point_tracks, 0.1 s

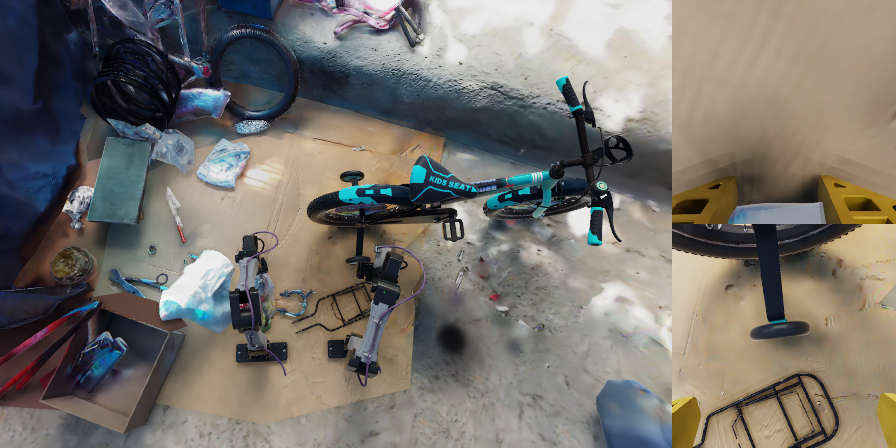R 138 149 1442, -12 -24 96, 99 7 14, 86. L -333 195 1688, -8 30 95, 96 -24 16, 37. Camera 1699, 7 -31 -95
0: (382.2, 278.1, 1.327)
1: (360.0, 264.9, 1.435)
2: (388.9, 266.6, 1.450)
10: (253.0, 264.8, 1.573)
11: (263.1, 268.8, 1.692)
12: (249.5, 272.3, 1.683)

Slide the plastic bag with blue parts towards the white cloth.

0: (387.7, 277.4, 1.334)
1: (365.2, 256.3, 1.426)
2: (391.5, 259.7, 1.451)
10: (253.8, 265.4, 1.572)
11: (263.5, 268.8, 1.691)
12: (250.2, 272.2, 1.683)
